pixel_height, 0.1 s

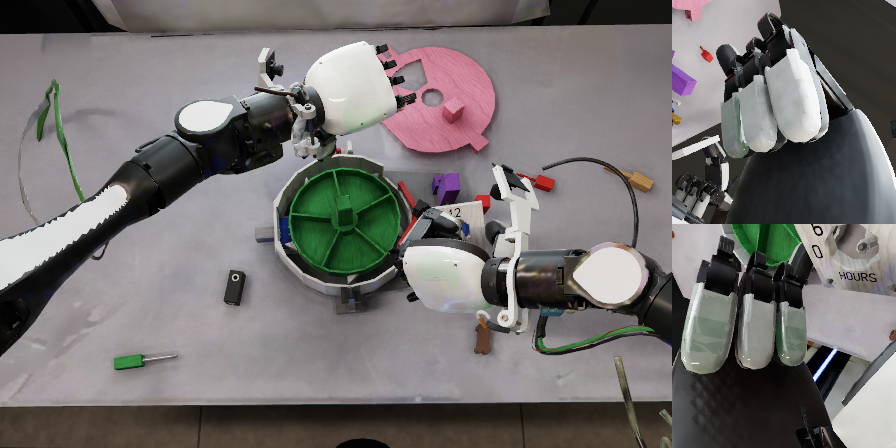R 122 716 236, 15 89 43, 98 -19 6, 66, tips 31 116 75, 34 27 83, 25 72 2, 41 69 -11, 56 66 -23. L 8 703 388, 34 93 -11, 87 -27 42, 80, tips 24 -127 76, 29 -24 86, 11 -76 7, 25 -76 -5, 41 -76 -18. Camera 856, -3 94 33, 100 3 0

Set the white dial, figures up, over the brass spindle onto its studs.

R456227140482501507456 L361122153500500500499t500501500i500499500
